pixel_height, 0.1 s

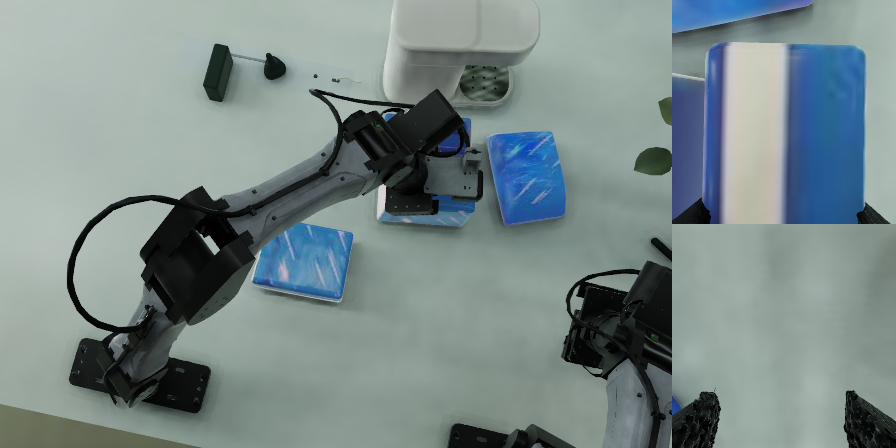R 351 1004 87, 2 96 27, -24 26 -94, 63. L 135 988 267, 41 91 -3, -8 0 -100, 49. Camera 1072, 0 98 22, 100 0 0

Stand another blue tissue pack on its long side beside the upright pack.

R581318068500500500499 L429193086500500500459
